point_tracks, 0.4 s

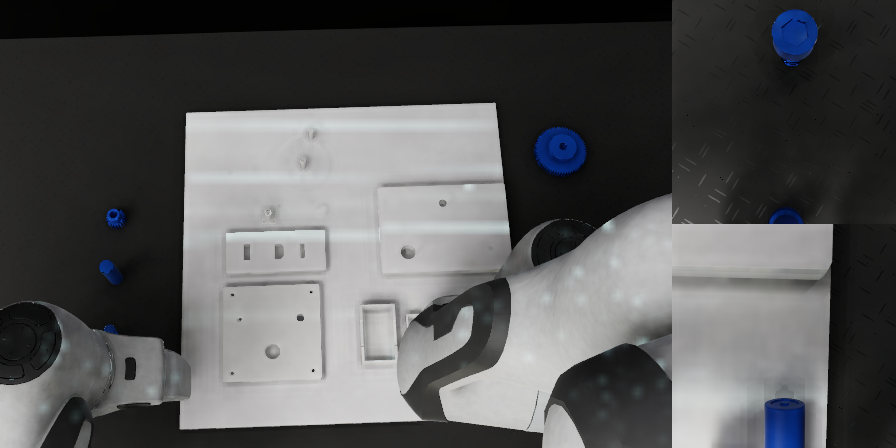R 194 118 999, 0 32 95, 100 -6 3, 32. L -252 186 979, 1 32 95, 100 -6 1, 29. Camera 1006, 0 -33 -95
0: (531.4, 303.5, 0.885)
1: (485.7, 330.7, 0.998)
2: (531.8, 327.7, 0.999)
10: (75.2, 375.9, 0.866)
11: (128.3, 392.4, 0.979)
12: (84.1, 395.0, 0.979)

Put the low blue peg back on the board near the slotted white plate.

0: (531.6, 303.5, 0.885)
1: (485.8, 330.8, 0.998)
2: (531.9, 327.7, 0.999)
10: (75.9, 375.5, 0.867)
11: (128.8, 392.2, 0.981)
12: (84.6, 394.8, 0.980)
